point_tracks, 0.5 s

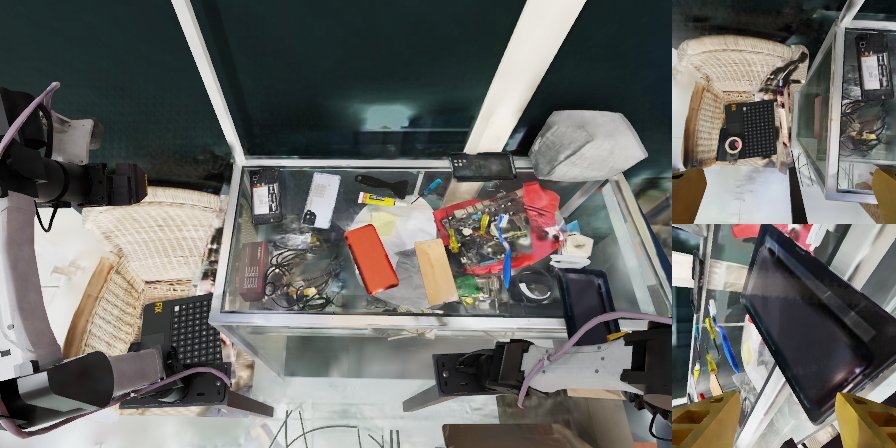R 526 236 766, -14 -43 89, 38 81 45, 52. L -375 -59 663, 0 -2 100, 100 -6 0, 94. Camera 865, -1 -46 -89
0: (672.2, 402.1, 0.659)
1: (615.0, 336.6, 0.750)
2: (617.7, 362.5, 0.783)
10: (54.2, 181.5, 0.543)
11: (140.1, 185.9, 0.663)
12: (69.9, 189.9, 0.663)

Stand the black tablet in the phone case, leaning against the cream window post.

0: (638.2, 432.8, 0.689)
1: (612.6, 356.7, 0.754)
2: (602.8, 376.5, 0.802)
10: (54.2, 181.5, 0.543)
11: (140.1, 185.8, 0.663)
12: (69.9, 189.8, 0.663)
